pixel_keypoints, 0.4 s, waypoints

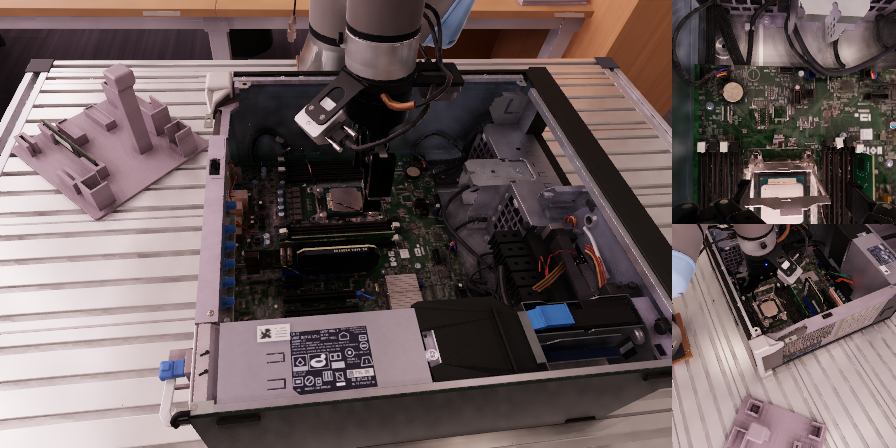R 40 -53 604, -5 68 73, 10 73 -67, 83. Camera 483, 7 -61 -79

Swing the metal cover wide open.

R549322493531404491543477494
